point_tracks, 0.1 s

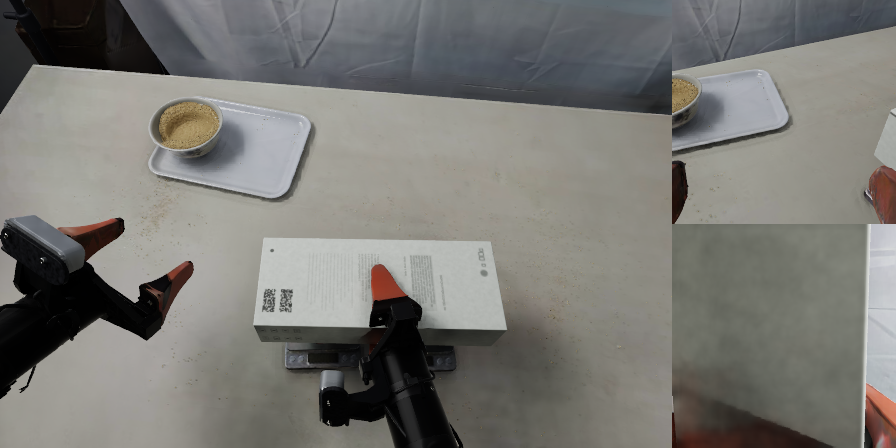R 50 94 541, -20 -69 70, 0 -71 -70, 72. L -216 30 513, 48 -49 73, 85 47 -24, 94. Camera 642, 0 -50 -86
0: (408.6, 397.8, 0.457)
1: (375.4, 323.4, 0.573)
2: (380.1, 278.3, 0.508)
10: (47.5, 317.5, 0.425)
11: (185.5, 274.7, 0.499)
12: (110.6, 226.6, 0.527)

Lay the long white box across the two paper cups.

0: (407.1, 399.6, 0.456)
1: (374.5, 323.8, 0.573)
2: (380.3, 276.7, 0.502)
10: (47.6, 317.3, 0.425)
11: (185.6, 274.6, 0.499)
12: (110.5, 226.5, 0.527)
